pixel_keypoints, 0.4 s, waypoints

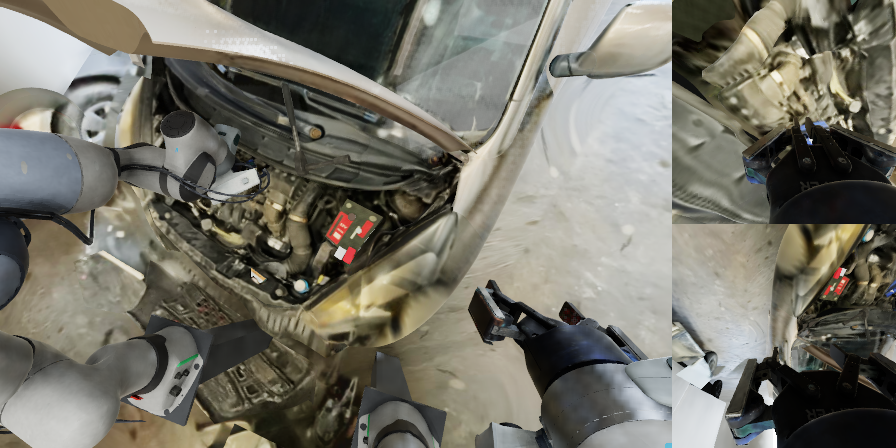R 239 92 388, 23 -28 93, -95 -27 15, 88. L -277 -123 937, 10 22 97, -89 46 -1, 18. Camera 1631, -13 -21 -97

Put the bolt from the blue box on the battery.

L359392543375421538385411538
